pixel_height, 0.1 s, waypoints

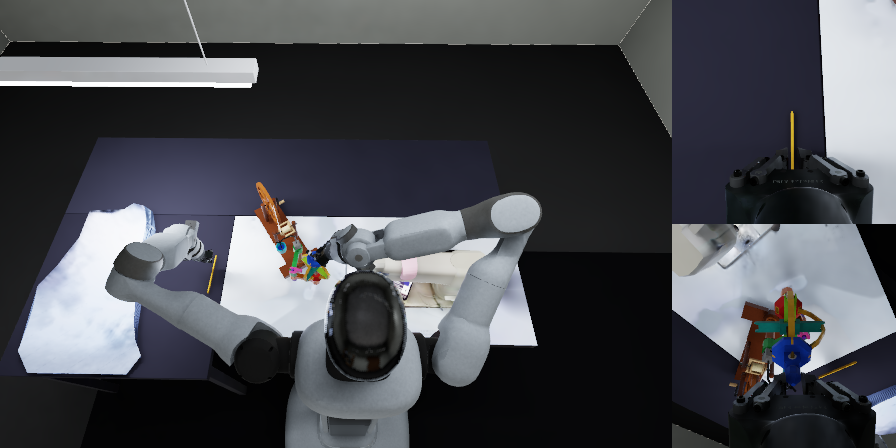R -68 1076 508, -43 84 33, -61 -1 -79, 19. L -508 1368 615, 1 98 18, 100 0 -4, 12. Camera 1427, 0 87 50, 100 0 0

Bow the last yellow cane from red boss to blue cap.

R316254351500500500481 L211260049500500500501
